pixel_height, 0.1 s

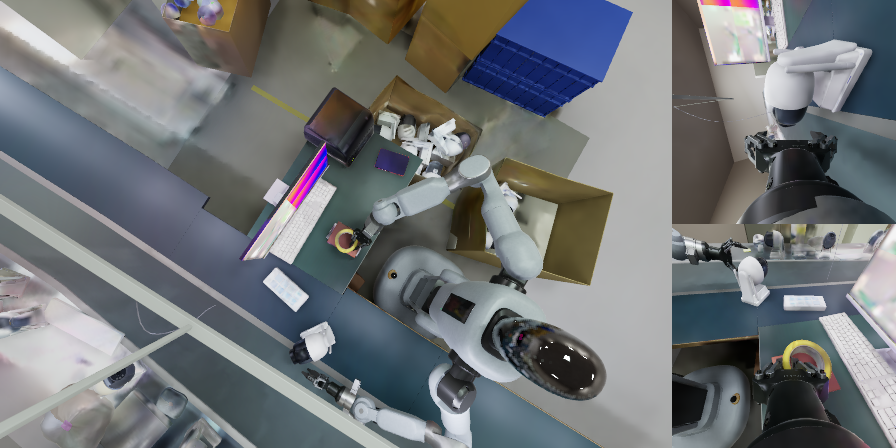R 70 1405 -7, -42 77 -49, -75 0 66, 20. L -140 1378 -541, -86 24 45, 14 96 -26, 101. Camera 1528, 0 100 8, 100 0 0

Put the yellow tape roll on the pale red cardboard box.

R351248122500500501480 L305370150500500500501
